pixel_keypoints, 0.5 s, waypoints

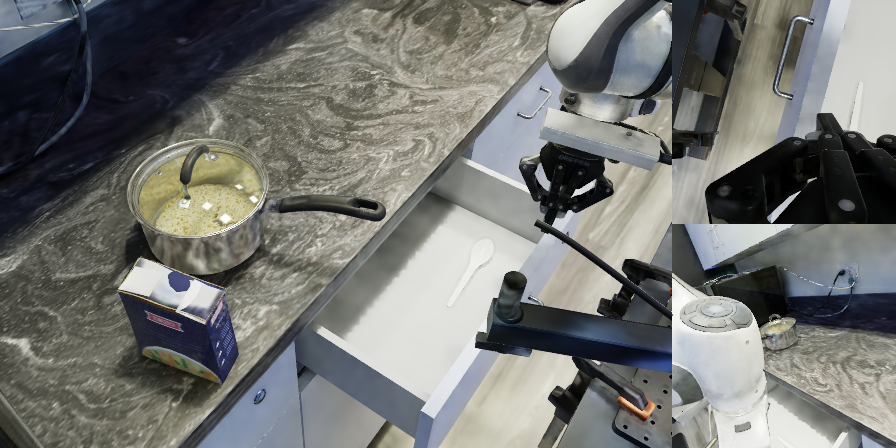R 293 -1 935, -18 85 50, -94 -30 17, 0. Camera 699, 0 -67 -75

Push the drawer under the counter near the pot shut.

R785407483756531475742524472
